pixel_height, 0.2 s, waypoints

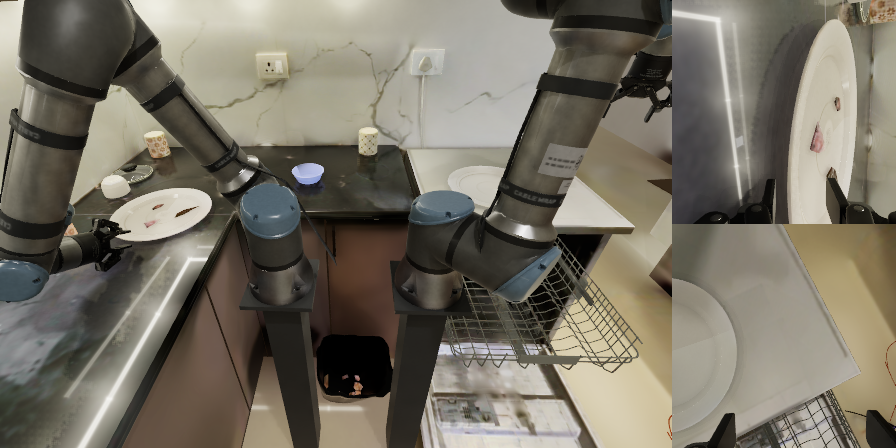R 743 295 867, 10 98 18, 88 0 -48, 88. L -597 550 728, 14 45 88, 7 -89 45, 38. Camera 581, -1 58 82, 100 3 0

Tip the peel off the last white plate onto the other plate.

R624119286 L132235027500500500501
